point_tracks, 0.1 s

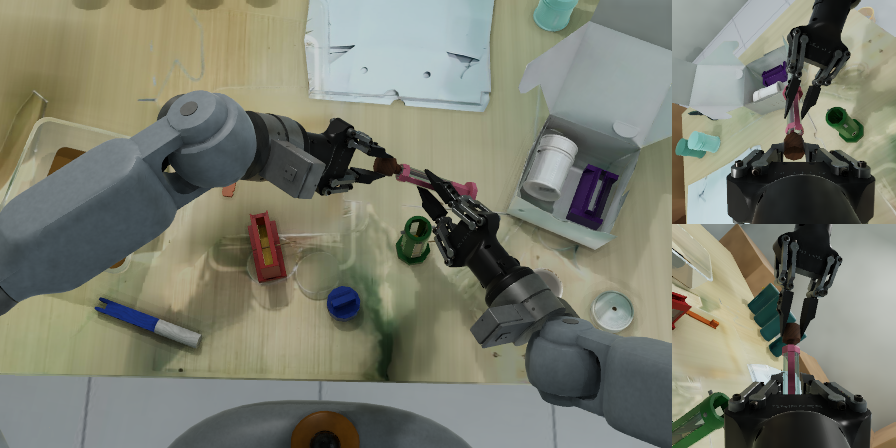R 118 -55 1156, -52 -73 44, 44 -67 -60, 20. L 61 -76 1133, 65 4 76, -38 88 28, 25. Camera 1251, 0 -32 -95
0: (479.9, 250.2, 1.104)
1: (418.2, 192.4, 1.168)
2: (433.5, 171.2, 1.144)
10: (321.3, 155.6, 1.042)
11: (376.2, 180.8, 1.140)
12: (390.0, 149.1, 1.127)

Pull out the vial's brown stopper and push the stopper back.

0: (480.1, 250.2, 1.104)
1: (422.4, 187.2, 1.162)
2: (430.0, 176.6, 1.150)
10: (324.5, 156.9, 1.043)
11: (382.9, 173.4, 1.137)
12: (389.1, 159.5, 1.131)
